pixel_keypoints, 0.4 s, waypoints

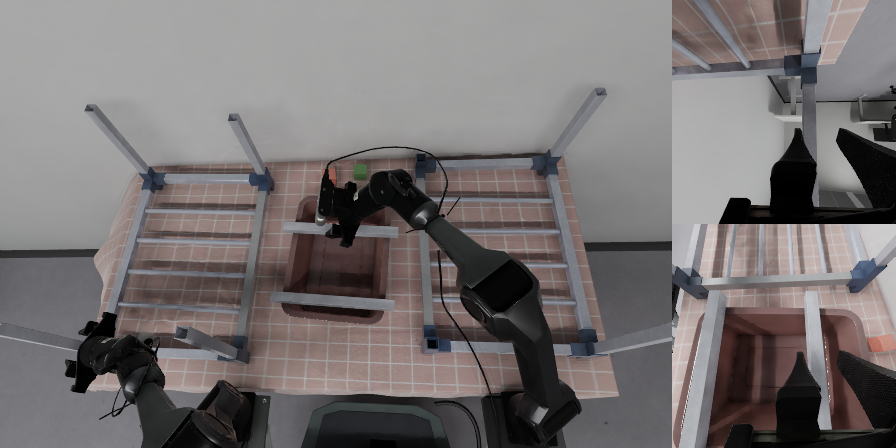R -10 0 892, -49 32 81, 8 -91 41, 45. L -511 248 790, -80 10 60, -19 90 -40, 49. Camera 941, -9 -42 -90

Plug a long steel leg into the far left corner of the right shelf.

R513481538486523537488489533 L273693499238714499255657501
